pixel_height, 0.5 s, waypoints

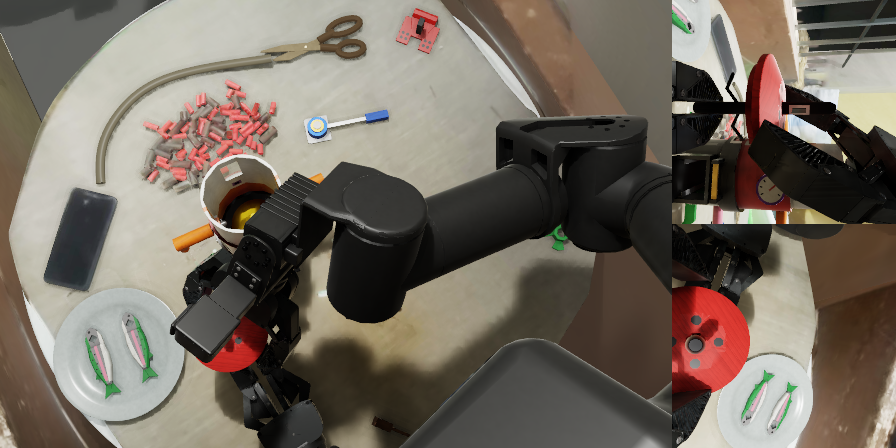R -132 854 53, -32 87 -39, -80 -2 61, 95. L -125 908 52, -54 0 84, 84 0 54, 12. Camera 1005, 0 98 22, 100 0 0

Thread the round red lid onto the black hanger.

R226335149500500499513 L238339096500500500488
